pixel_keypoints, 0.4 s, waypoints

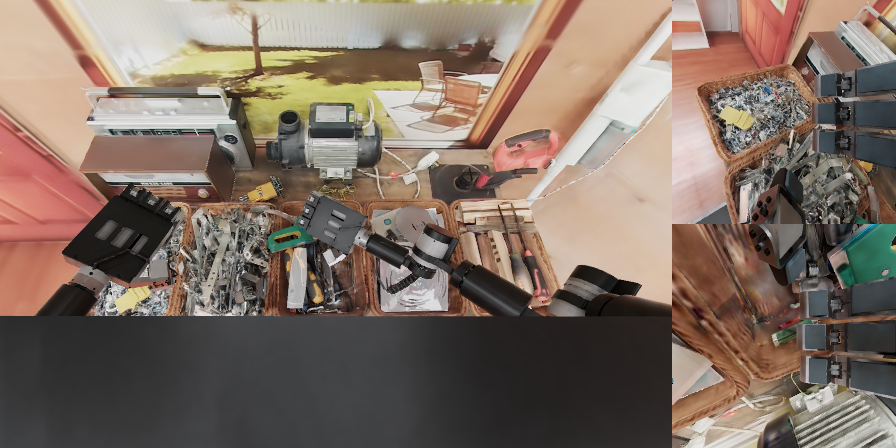R -17 19 909, 27 6 96, 40 90 -17, 17, tips -108 -68 129, -92 -89 120, -68 -108 122, -47 -128 116. L -354 64 648, -39 46 80, -34 -88 34, 41, tips -112 65 131, -107 111 131, -84 131 131, -61 150 124. Base. Head 0 63. Camera 864, 1 -45 -89

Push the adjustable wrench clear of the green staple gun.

R479506497490502497495516498t499500500i500500501m501501500r499499500 L324507501325529499329566503t499501499i500500500m500500500r500500500 B500500500 E500499
